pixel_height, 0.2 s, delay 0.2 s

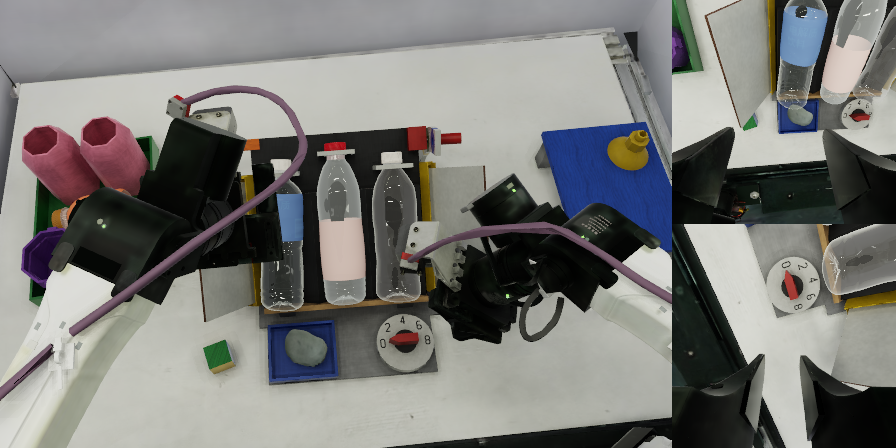R 143 727 218, -50 87 -1, 25 15 96, 34. L -132 627 282, 4 84 55, 99 -8 6, 87. Camera 888, -2 90 44, 100 2 0

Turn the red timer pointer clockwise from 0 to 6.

R426327085518465501499 L114238291520507506501
